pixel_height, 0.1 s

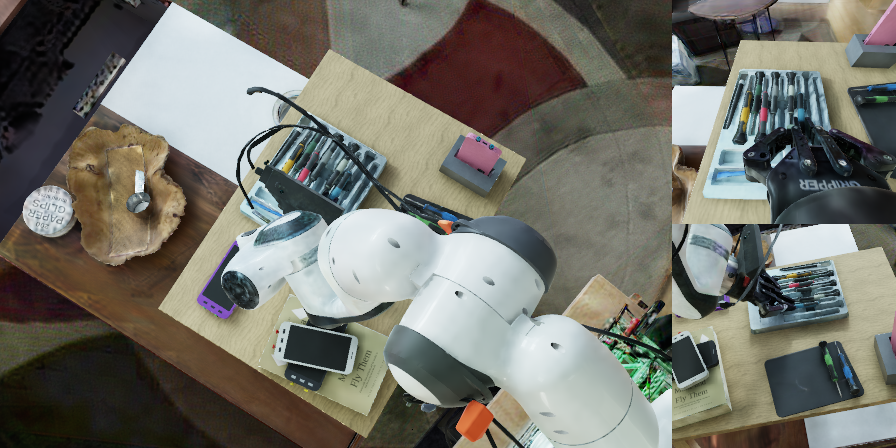R -12 1390 380, 38 71 60, 85 0 -53, 17. Camera 1643, 0 97 24, 100 0 0

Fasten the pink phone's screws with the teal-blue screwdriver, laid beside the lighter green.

R328201253500500500483
